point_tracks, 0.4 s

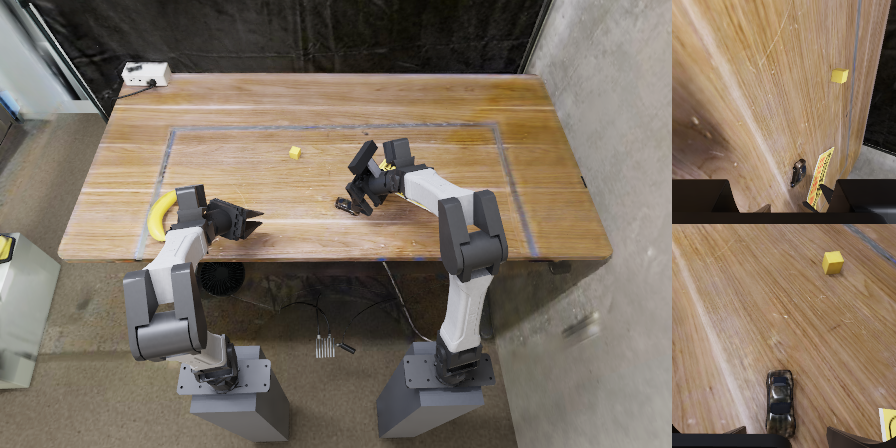R 69 -66 1105, -65 4 76, 49 -75 45, 70. L -189 -13 1008, 37 -22 90, 21 -93 -32, 23. Camera 965, 2 -52 -85
0: (395.3, 195.2, 1.014)
1: (353.7, 211.6, 1.084)
2: (369.1, 187.5, 1.125)
10: (229.4, 230.2, 0.900)
11: (260.4, 210.5, 1.001)
12: (257.8, 226.7, 1.015)

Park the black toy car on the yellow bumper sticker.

0: (394.2, 196.7, 1.023)
1: (353.8, 214.8, 1.095)
2: (368.7, 190.2, 1.137)
10: (229.4, 230.2, 0.900)
11: (260.4, 210.2, 1.001)
12: (257.8, 226.9, 1.015)
